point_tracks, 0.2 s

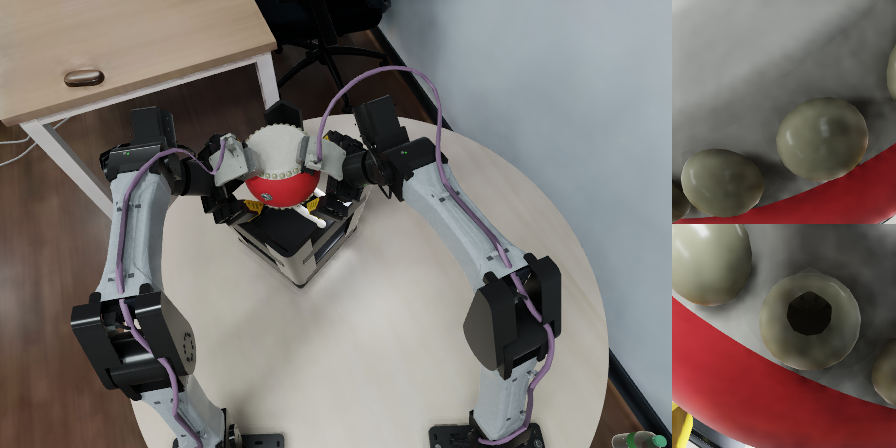R -33 -81 797, -71 8 70, 14 -96 25, 94. L -158 -80 793, 67 -5 74, 30 93 -21, 94. Camera 889, -2 -50 -87
0: (367.4, 168.4, 0.713)
1: (312.9, 209.2, 0.783)
2: (322.4, 151.0, 0.812)
10: (188.8, 178.3, 0.704)
11: (257.6, 209.2, 0.781)
12: (241.4, 152.1, 0.805)

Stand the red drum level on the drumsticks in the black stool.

0: (369.8, 167.6, 0.713)
1: (315.5, 207.4, 0.785)
2: (326.1, 149.4, 0.813)
10: (188.0, 179.9, 0.706)
11: (256.5, 210.8, 0.783)
12: (239.6, 154.6, 0.809)
